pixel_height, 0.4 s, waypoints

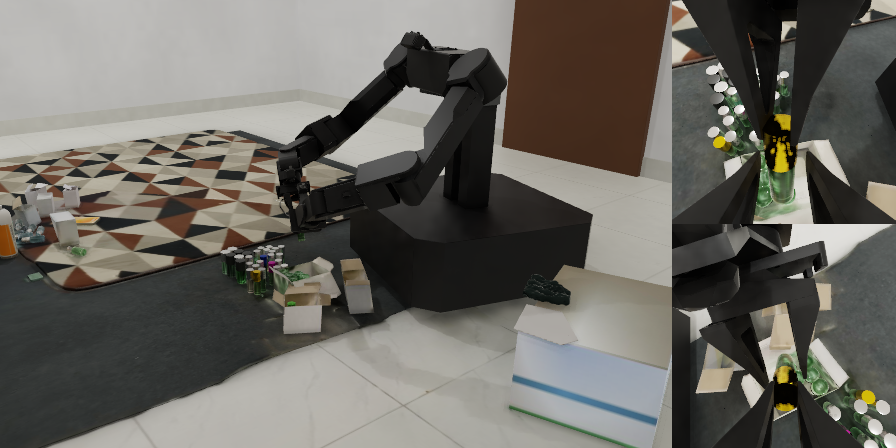R -114 620 1775, 17 72 -68, -98 13 -11, 17. L -104 650 1753, -28 58 77, 94 1 34, 35. Camera 879, 0 34 94, 100 0 0

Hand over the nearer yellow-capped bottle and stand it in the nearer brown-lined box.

R298216255497500500521 L300227229503500500475
